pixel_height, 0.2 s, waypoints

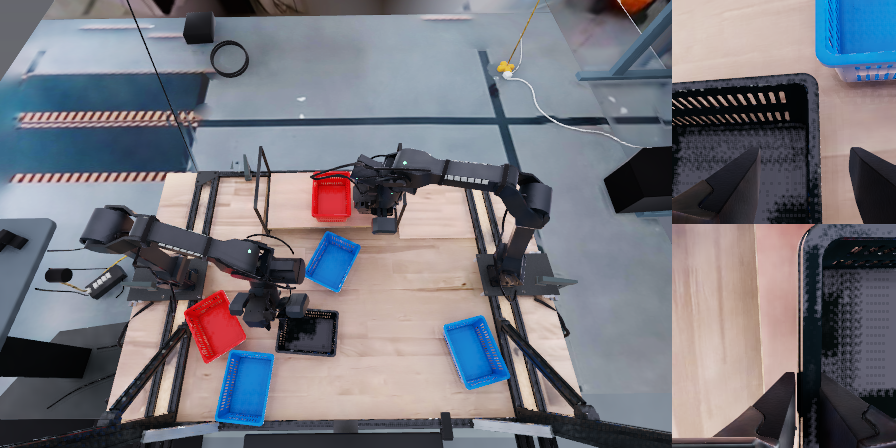R 108 769 427, -14 97 18, 0 -18 98, 6. L -158 812 114, 13 79 -60, -98 21 7, 34. Camera 916, -1 90 44, 100 1 0

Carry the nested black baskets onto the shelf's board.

R377208146500500500494 L276326103500500500501
